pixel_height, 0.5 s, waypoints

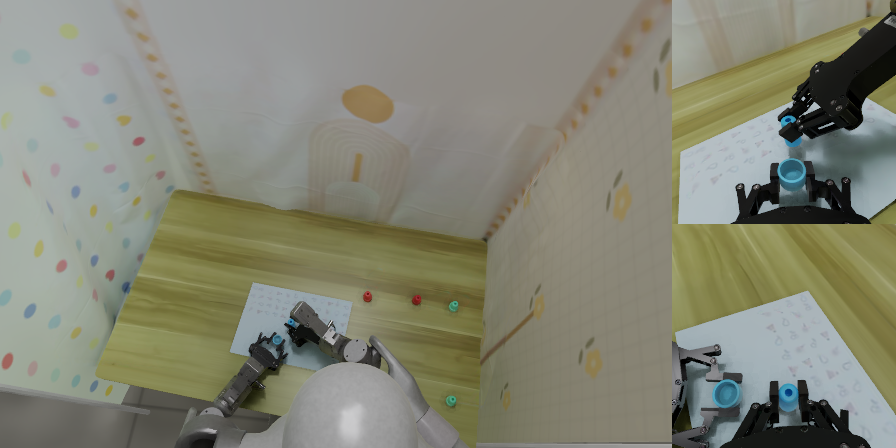R -93 1246 289, -69 57 45, 55 0 84, 17. L -133 1261 244, 54 25 80, 80 14 -58, 23. Camera 1300, 2 91 42, 100 -2 0

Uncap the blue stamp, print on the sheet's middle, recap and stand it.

R292320087500500500483 L279336041510500512477
